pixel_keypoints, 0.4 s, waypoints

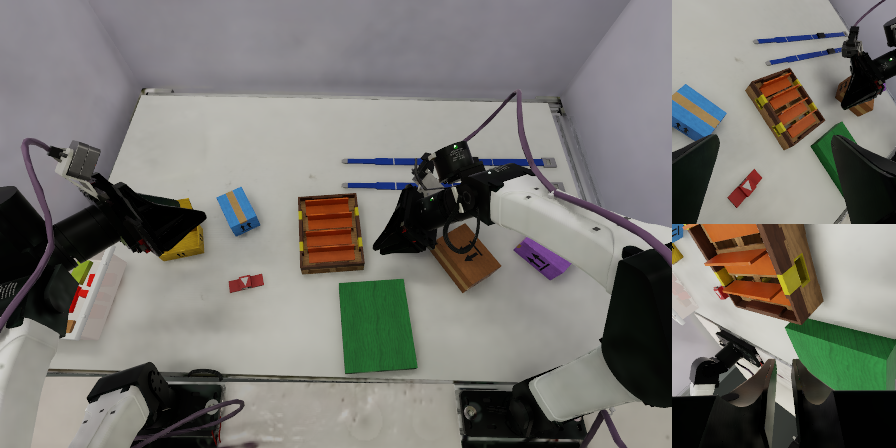R 88 38 659, -64 28 71, 72 52 45, 13. L -237 -23 537, 66 -56 51, 70 20 -68, 92. Camera 706, -1 -45 -89

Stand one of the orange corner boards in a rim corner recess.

R578447519530475540540501512 L261535547342452574314474566
